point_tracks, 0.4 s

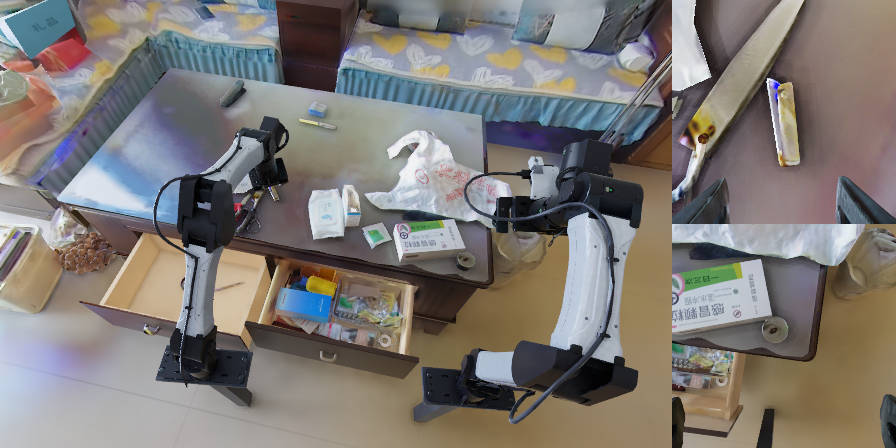R 377 -7 730, 2 11 99, 100 5 -2, 98. L -196 -117 1071, -6 31 95, 95 -29 15, 53. Camera 1217, 3 -57 -82
0: (554.9, 212.1, 0.610)
1: (491.0, 219.4, 0.731)
2: (549.2, 222.0, 0.728)
10: (265.7, 166.4, 0.957)
11: (282.6, 181.8, 1.077)
12: (259.1, 188.3, 1.066)

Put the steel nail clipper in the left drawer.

0: (554.9, 212.1, 0.610)
1: (491.0, 219.4, 0.731)
2: (549.1, 222.0, 0.728)
10: (269.1, 164.0, 0.963)
11: (282.3, 181.0, 1.082)
12: (259.3, 187.2, 1.065)
